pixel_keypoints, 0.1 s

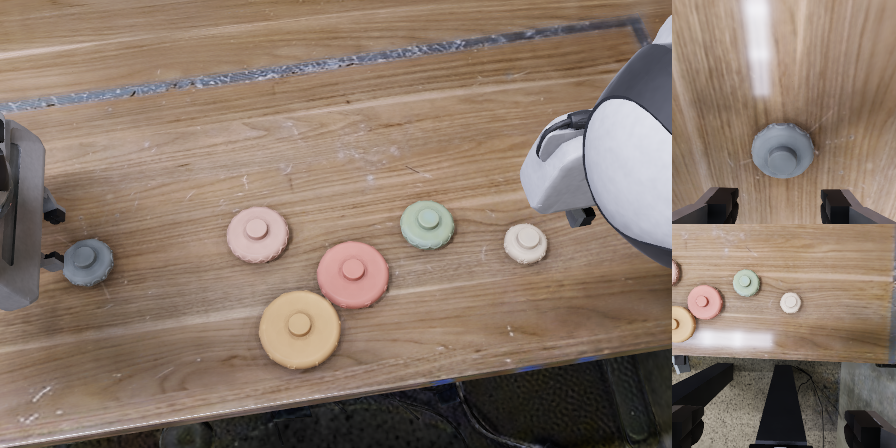R 234 -17 560, 1 50 86, 98 -16 8, 78. L -315 15 808, 36 40 85, -15 -87 47, 46. Camera 797, 0 -48 -88

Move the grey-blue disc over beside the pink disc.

L143452510223480510222561508
